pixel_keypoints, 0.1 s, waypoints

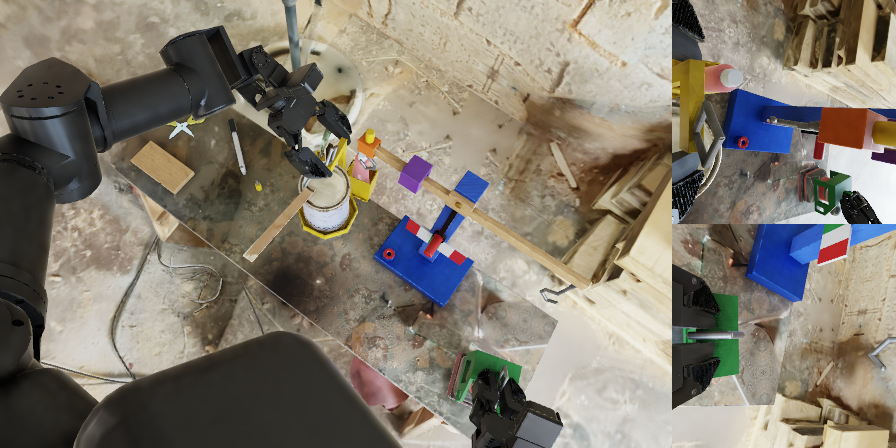R 294 285 804, 26 -41 88, 93 34 -11, 12. L 10 -126 870, 66 56 50, -44 83 -35, 72. Camera 995, 0 -36 -93

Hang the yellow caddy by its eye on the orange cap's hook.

R664814503654730501664737503 L469327494506404502518375484
